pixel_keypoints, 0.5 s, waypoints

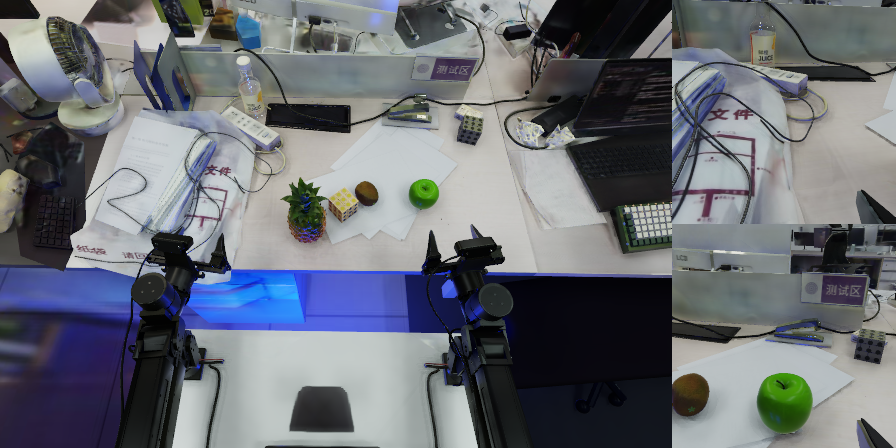R 250 20 828, -15 -88 45, 99 -13 8, 88. L -301 24 850, 16 -81 57, 99 14 -8, 88. Camera 911, 2 -46 -89

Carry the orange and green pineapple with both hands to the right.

R609541536549517518580470542 L353541546415527519389479549
